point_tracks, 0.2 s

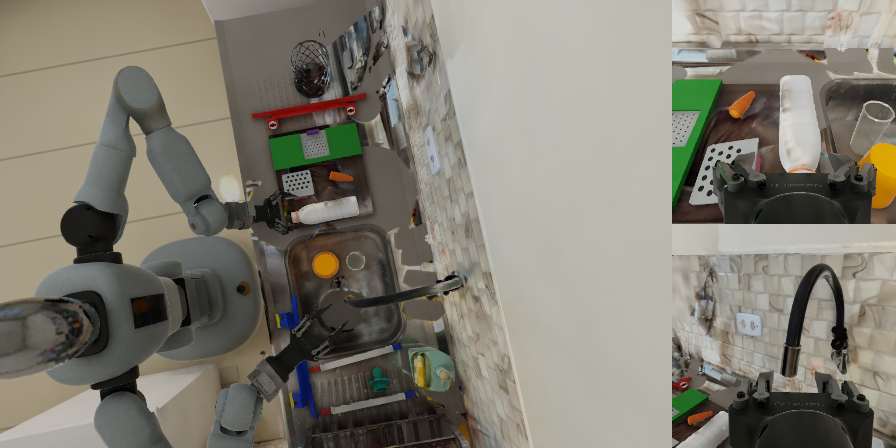R 3 213 1070, 73 -60 32, 65 76 -7, 51. L -111 -40 1393, 75 -7 66, 18 98 -9, 89. Camera 1456, 1 -9 -100
0: (298.6, 349.9, 1.031)
1: (327.5, 303.2, 1.073)
2: (347.2, 326.4, 1.068)
10: (266.1, 213.2, 1.314)
11: (302.6, 228.4, 1.387)
12: (296.5, 193.5, 1.398)

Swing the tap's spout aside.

0: (298.5, 349.8, 1.032)
1: (327.6, 303.2, 1.073)
2: (346.9, 326.1, 1.068)
10: (267.7, 215.3, 1.315)
11: (304.2, 229.9, 1.389)
12: (297.8, 195.4, 1.399)
